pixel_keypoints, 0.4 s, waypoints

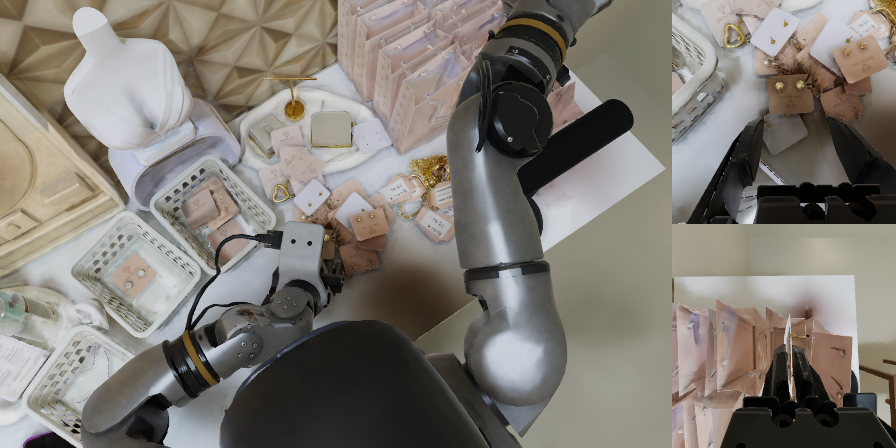R 272 -210 670, 43 8 90, 52 79 -32, 5. L -30 56 726, 13 -33 93, 99 9 -11, 58. Camera 743, 0 -34 -94

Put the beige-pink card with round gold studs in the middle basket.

R697208521698258517707273520 L465610514504558516454554514
